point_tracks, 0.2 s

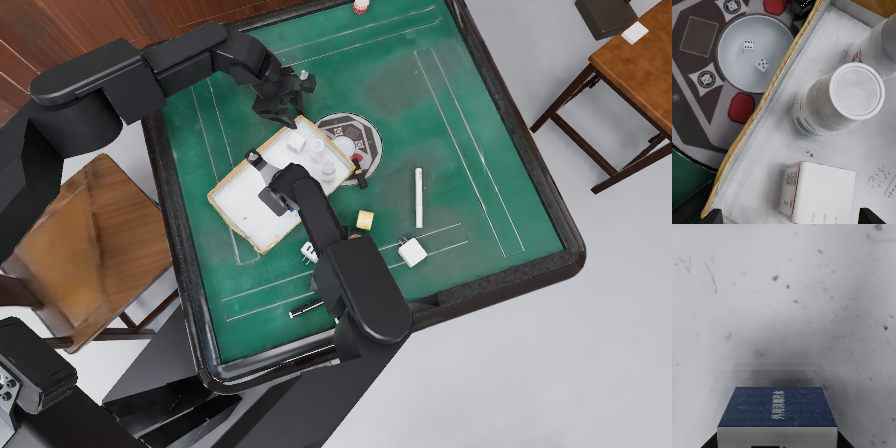R -124 -69 930, -23 4 97, 67 -72 18, 34. L -88 -236 887, 46 41 78, -28 91 -32, 50. Camera 926, -1 -26 -97
0: (287.4, 187.4, 0.813)
1: (273.3, 202.2, 0.925)
2: (289.7, 185.7, 0.935)
10: (262.3, 77.2, 0.793)
11: (290.6, 128.9, 0.876)
12: (300.4, 102.6, 0.898)

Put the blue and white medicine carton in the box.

0: (286.4, 188.8, 0.824)
1: (273.6, 202.4, 0.936)
2: (287.8, 187.9, 0.945)
10: (262.3, 77.3, 0.794)
11: (290.6, 129.0, 0.876)
12: (300.5, 102.6, 0.899)
